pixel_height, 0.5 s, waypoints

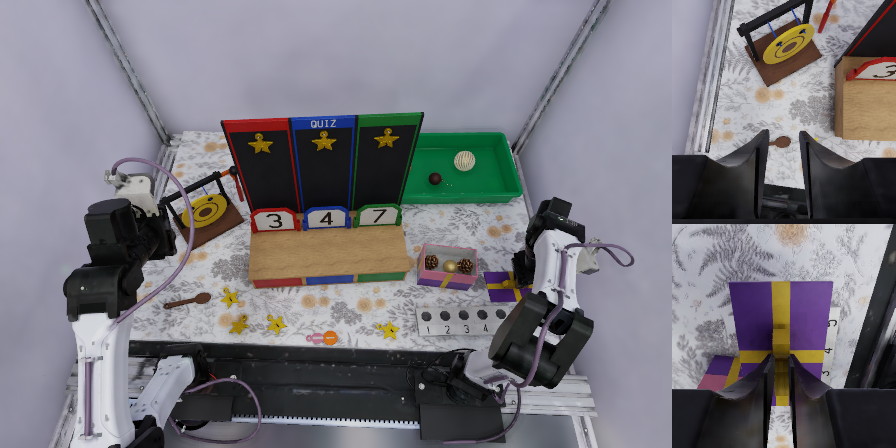R 445 870 356, 37 93 -4, 3 -6 -100, 13. L -344 696 387, -9 58 81, 99 1 10, 28. Camera 999, 0 86 51, 100 -1 0

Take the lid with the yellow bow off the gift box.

R507281036506517501487 L163234304500500500501
